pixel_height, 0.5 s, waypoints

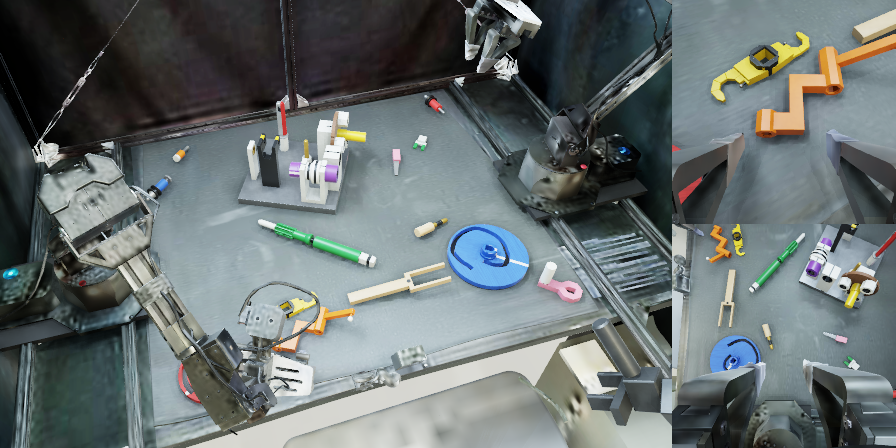R 235 513 834, -36 92 -13, -29 2 96, 33. L -95 836 463, 18 63 76, 98 -4 -20, 60. Camera 864, 0 74 67, 100 0 0

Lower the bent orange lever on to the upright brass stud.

R476060351499500500501 L283349016501499500501
